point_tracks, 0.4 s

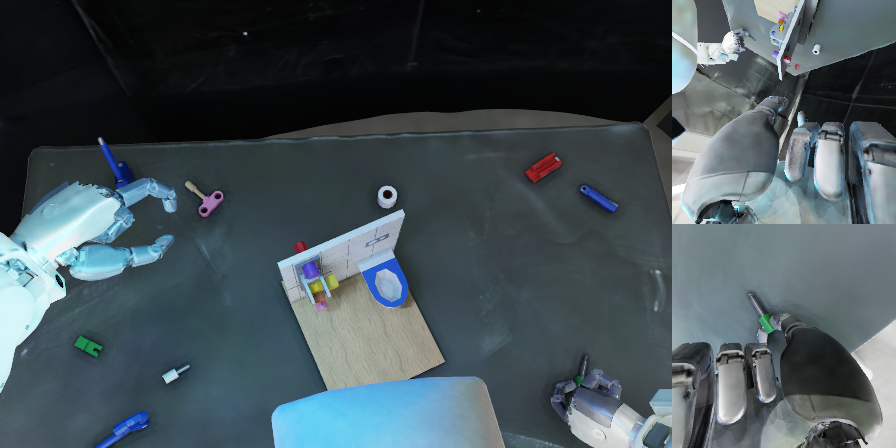R 404 270 991, 17 -30 94, 96 26 -9, 15, tips -39 -84 195, -36 -104 194, -20 -77 98, -1 -80 91, 17 -86 81. L -210 -1 746, 71 10 70, 3 -99 11, 28, tips -46 80 196, -45 115 196, -20 75 101, 1 78 94, 18 84 83. Camera 1037, 0 -33 -94
0: (597.6, 433.2, 0.878)
1: (569.6, 384.4, 0.992)
2: (590.5, 390.4, 0.989)
3: (-0.039, -0.084, 0.195)
4: (-0.036, -0.104, 0.194)
5: (-0.020, -0.077, 0.098)
6: (-0.001, -0.080, 0.091)
7: (0.017, -0.086, 0.081)
10: (69.1, 213.1, 0.662)
11: (168.6, 204.3, 0.748)
12: (166.4, 242.9, 0.743)
13: (-0.046, 0.080, 0.196)
14: (-0.045, 0.115, 0.196)
15: (-0.020, 0.075, 0.101)
16: (0.001, 0.078, 0.094)
17: (0.018, 0.084, 0.083)

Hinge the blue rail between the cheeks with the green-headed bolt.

0: (601.9, 433.0, 0.864)
1: (577.5, 384.7, 0.977)
2: (589.7, 388.2, 0.975)
10: (69.1, 213.0, 0.662)
11: (168.6, 203.3, 0.748)
12: (166.3, 243.9, 0.743)
13: (-0.046, 0.080, 0.195)
14: (-0.044, 0.115, 0.195)
16: (0.000, 0.078, 0.094)
